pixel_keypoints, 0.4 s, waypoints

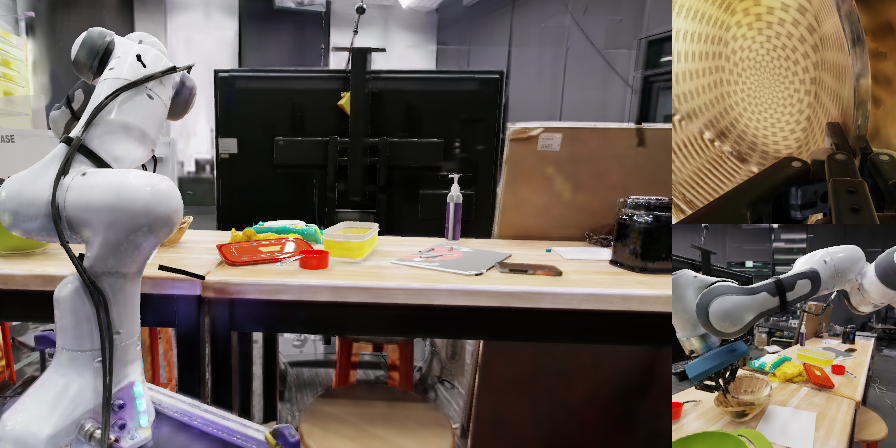R -576 -17 1219, 34 94 11, -85 25 46, 5. Camera 229, 2 -99 -14

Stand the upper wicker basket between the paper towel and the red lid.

R286399485304457487300459484
